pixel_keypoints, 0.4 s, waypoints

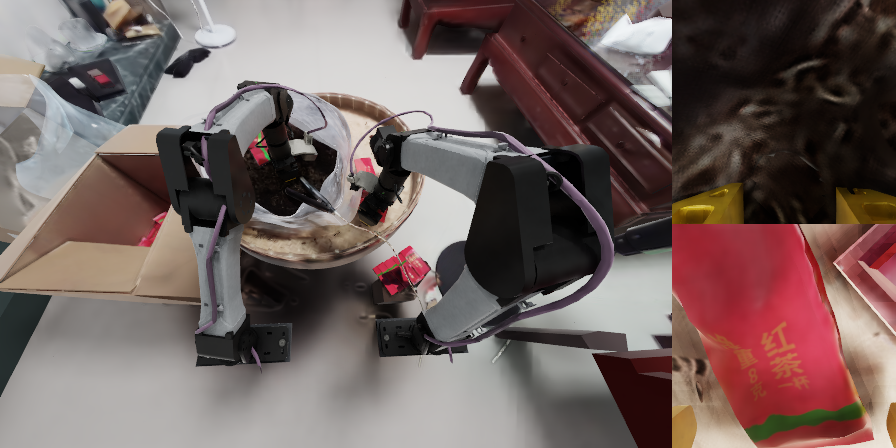R 118 -45 592, -8 41 91, 58 -72 37, 82. L -155 -165 636, -2 39 92, 41 84 -35, 36. Camera 981, 2 -42 -91

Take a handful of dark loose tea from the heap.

R550445525530494527546462518 L443386528454435525450419520
